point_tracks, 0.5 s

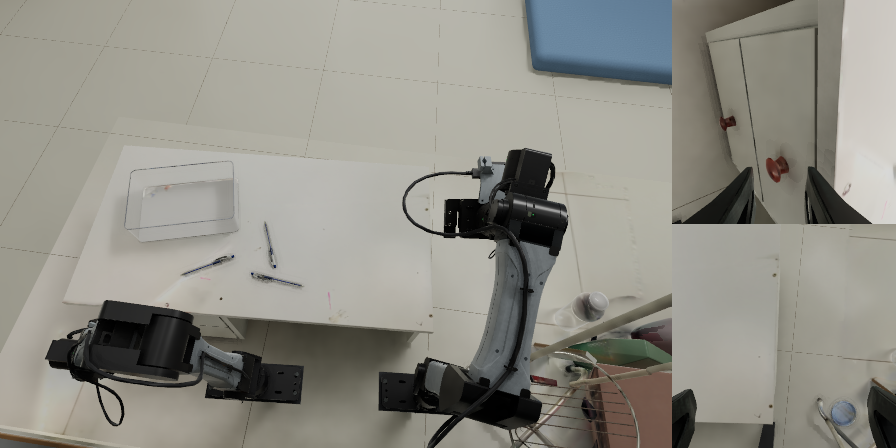R 260 -8 776, 1 -2 100, 100 3 -1, 98. L -448 244 980, -1 -12 99, 13 -98 -12, 31. Camera 1258, 1 -46 -89
0: (499.7, 219.9, 0.656)
1: (443.3, 218.7, 0.776)
2: (506.6, 220.4, 0.776)
10: (121.4, 348.6, 0.861)
11: (147.7, 316.9, 0.977)
12: (146.2, 337.4, 0.983)

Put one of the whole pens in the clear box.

0: (499.7, 220.0, 0.656)
1: (443.2, 218.7, 0.776)
2: (506.4, 220.4, 0.776)
10: (138.8, 299.0, 0.825)
11: (162.3, 291.0, 0.948)
12: (161.5, 318.0, 0.932)
